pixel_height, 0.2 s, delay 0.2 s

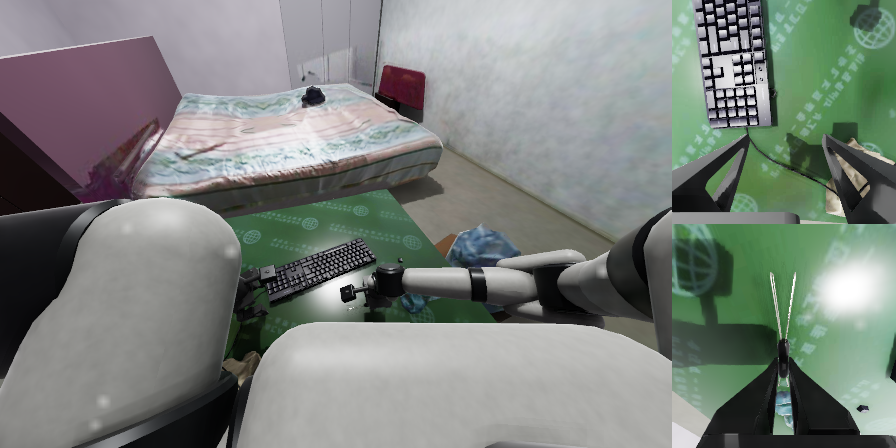R 118 655 282, 2 100 -1, -12 1 99, 12. L -229 591 268, 36 92 13, 34 0 -94, 89. Base. Camera 695, -1 71 71, 100 1 0

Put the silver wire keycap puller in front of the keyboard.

R372306025499498501488 L263299104500500500499 B500500500
